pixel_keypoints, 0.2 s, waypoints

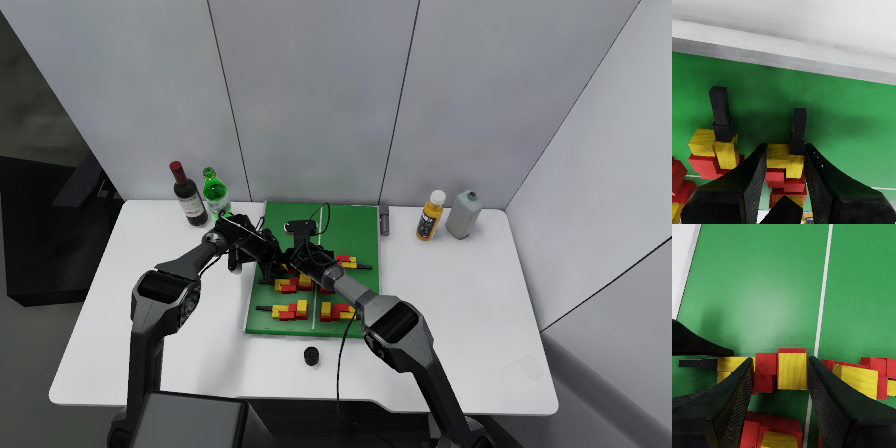R -85 86 1084, -11 6 99, 99 -7 12, 43. L -151 111 1105, 39 47 79, -11 -83 55, 32. Camera 1027, 3 -57 -82

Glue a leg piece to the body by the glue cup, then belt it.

R470550500457550500483548500 L419531502442545505443575500
